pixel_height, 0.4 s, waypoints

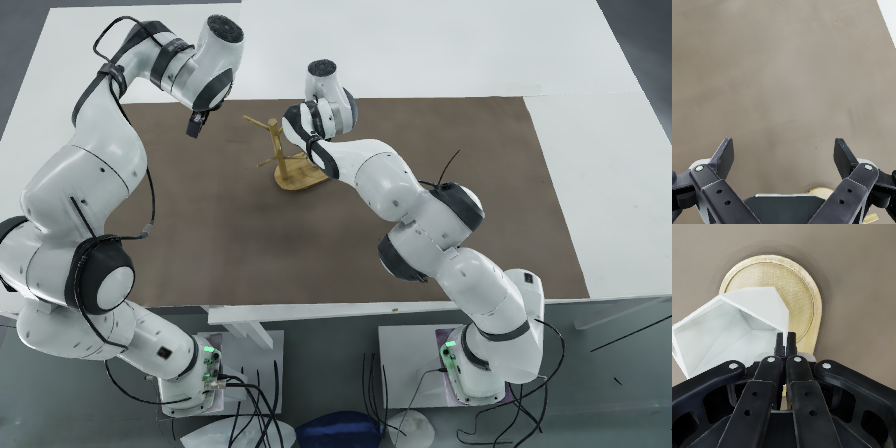R -44 999 769, -4 100 7, 55 8 -83, 3. L -350 788 691, -44 89 13, 23 -2 97, 88. Camera 1118, 0 89 45, 100 0 0

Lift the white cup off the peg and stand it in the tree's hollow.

R322154104500500502497 L200123330500500500500
